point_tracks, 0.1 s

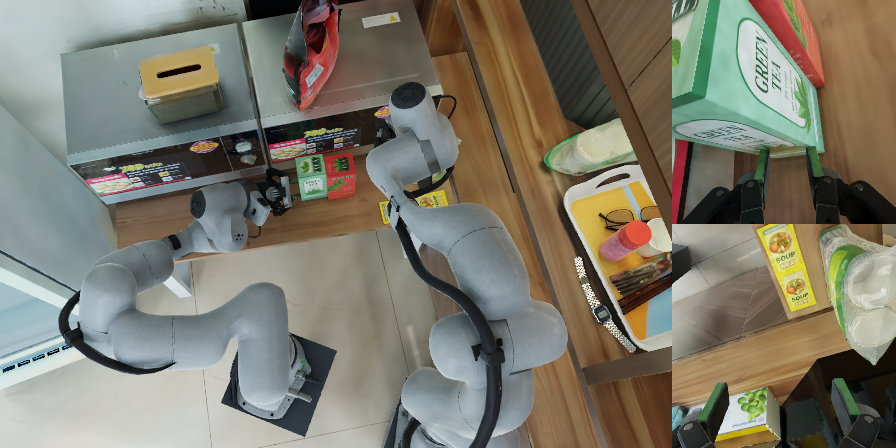R 231 -129 1398, 27 35 90, 13 -94 32, 85. L -121 -103 1675, 66 -16 74, 15 98 8, 32. Camera 1589, 0 -34 -94
0: (423.8, 148.2, 1.291)
1: (428.8, 190.9, 1.381)
2: (432.2, 151.8, 1.415)
10: (263.9, 194.1, 1.587)
11: (296.1, 197.7, 1.677)
12: (293.2, 180.2, 1.673)

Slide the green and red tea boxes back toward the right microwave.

0: (437.6, 171.5, 1.264)
1: (439.5, 214.0, 1.355)
2: (445.0, 174.1, 1.389)
10: (280.5, 191.0, 1.591)
11: (311.1, 194.4, 1.682)
12: (308.3, 176.9, 1.678)
